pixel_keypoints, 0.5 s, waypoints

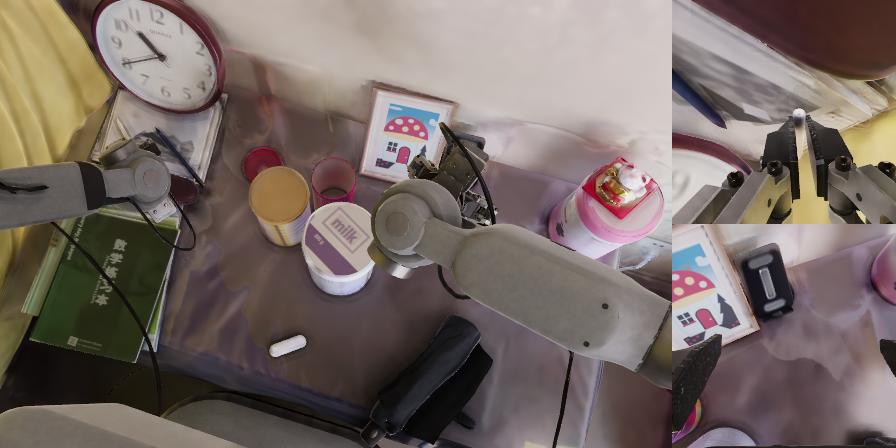R 192 -61 893, 36 -16 92, 79 58 -20, 97. L -397 -147 1121, -34 -31 89, -85 50 -16, 7. Camera 1090, 0 -28 -96

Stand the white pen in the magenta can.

R608456500593414500652474501 L296398479290383482300376481
